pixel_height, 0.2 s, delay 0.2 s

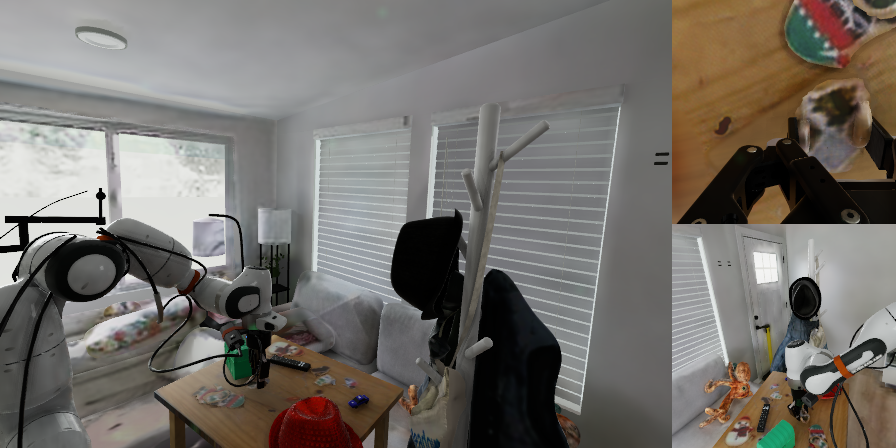R -219 603 939, -1 100 -4, -50 3 87, 52. Camera 647, 0 12 99, 100 -3 0

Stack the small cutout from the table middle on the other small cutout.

R236382045504503499490
